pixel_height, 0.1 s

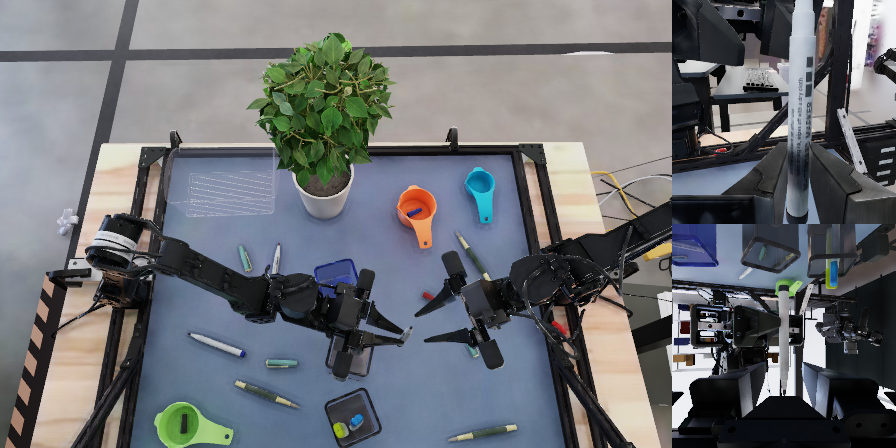R 149 768 172, -90 34 -27, 29 0 -96, 38. L 108 820 166, 96 0 -28, -28 0 -96, 11. Camera 1035, 1 91 41, 100 -1 0

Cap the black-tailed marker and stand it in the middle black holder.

R414331261500499500500 L397337216500500500489
